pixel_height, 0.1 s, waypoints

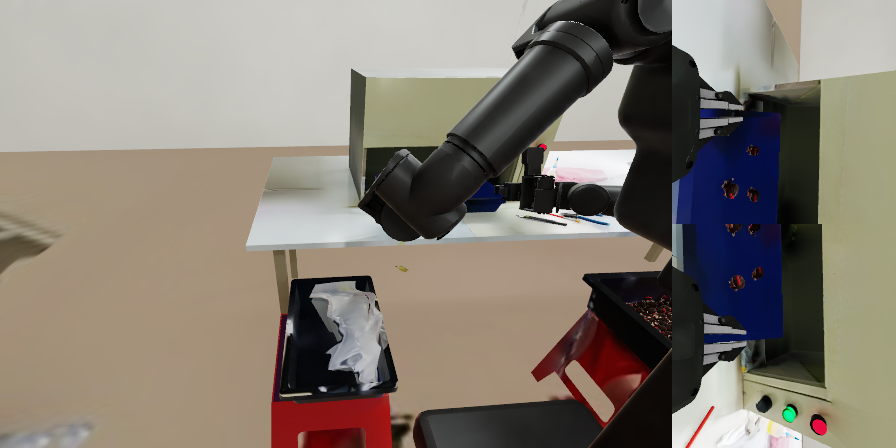R 545 418 939, -4 35 94, 100 0 5, 13. L 168 420 910, -10 34 94, 99 0 11, 13. Camera 495, 0 51 86, 100 0 0

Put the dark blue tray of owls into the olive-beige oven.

R497186079498501500487 L387189077498500500487
